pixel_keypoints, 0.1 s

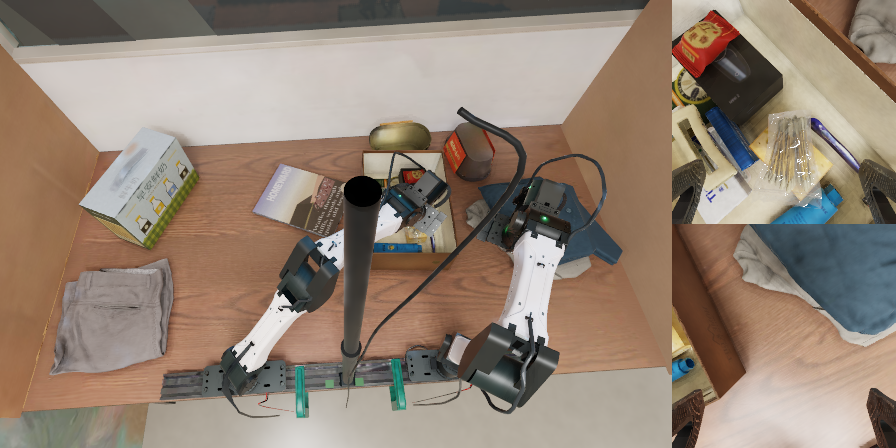R 399 33 870, 19 11 98, 90 39 -22, 93. L 226 -37 1004, 35 -3 94, 75 61 -26, 93. Camera 1007, -2 -47 -88

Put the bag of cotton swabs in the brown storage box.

R683515500644506501694537499 L564465423594492425555451436
